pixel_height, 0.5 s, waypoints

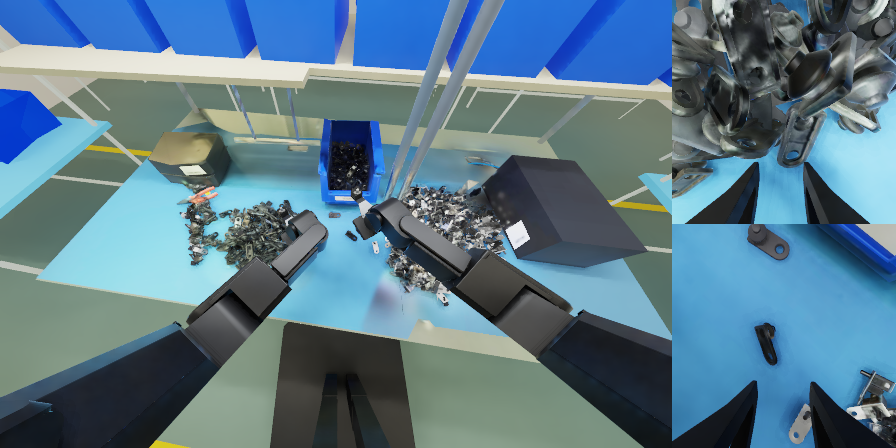R 88 533 291, -20 94 29, 83 1 56, 36. L -130 603 269, -24 96 11, 72 11 69, 29. Base. Camera 625, 0 87 50, 100 0 0

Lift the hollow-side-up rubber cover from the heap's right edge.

R363227092500500500501 L299242021501500500501 B500500500
